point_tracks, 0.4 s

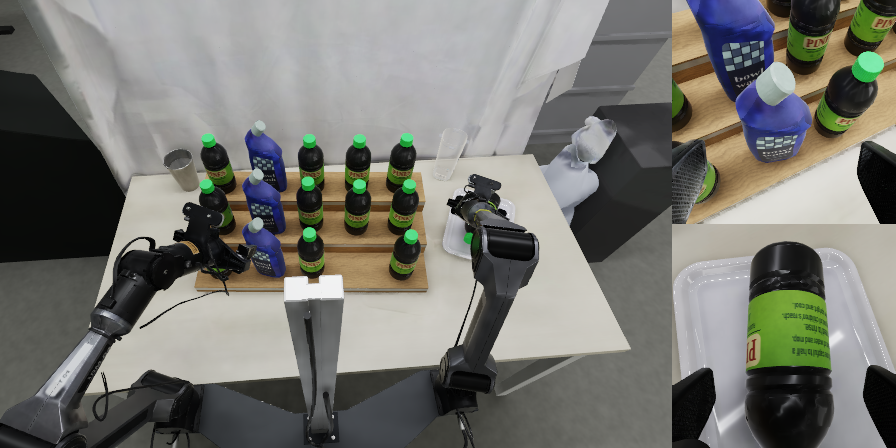R 411 -32 1090, 43 3 90, 84 37 -41, 86. L -215 38 790, 32 -14 94, 90 35 -25, 87. Camera 976, 0 -56 -83
0: (475.7, 210.3, 0.982)
1: (461.8, 206.5, 1.112)
2: (498.6, 219.7, 1.069)
10: (193.5, 255.0, 0.678)
11: (254.0, 251.9, 0.777)
12: (211.2, 233.1, 0.804)

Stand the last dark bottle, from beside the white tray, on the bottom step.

0: (476.0, 209.8, 0.980)
1: (462.3, 205.8, 1.110)
2: (499.6, 218.8, 1.065)
10: (165.2, 269.1, 0.671)
11: (222.5, 252.6, 0.782)
12: (172.9, 243.9, 0.791)
